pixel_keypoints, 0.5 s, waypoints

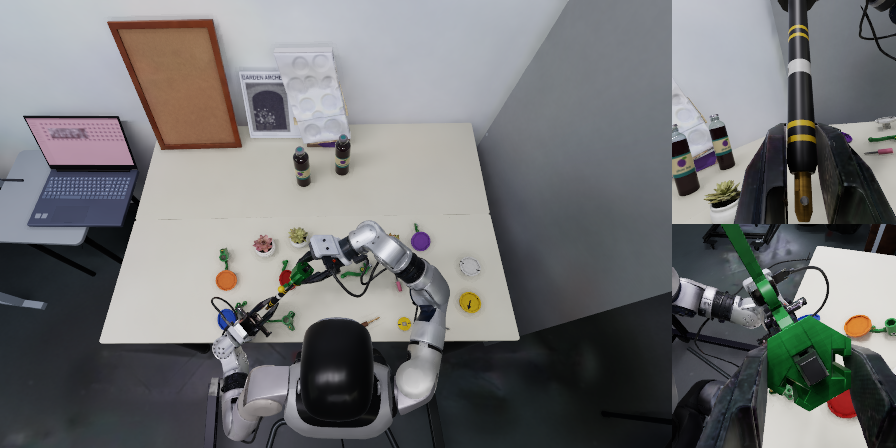R -73 108 773, -85 48 23, -33 -82 46, 40. L -162 201 877, 72 -67 -15, 67 74 -8, 15. Camera 1030, 1 -44 -90

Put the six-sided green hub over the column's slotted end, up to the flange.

R510539505467582517464569493 L405662500439622501435613499
